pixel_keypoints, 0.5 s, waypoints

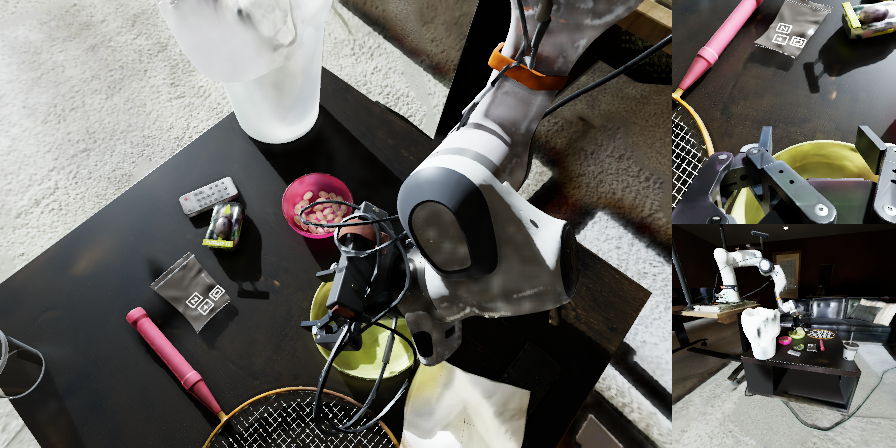R -31 113 627, -70 23 67, 25 -80 54, 75. Camera 682, 0 -45 -89

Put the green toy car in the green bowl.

R464515483410563531460521518
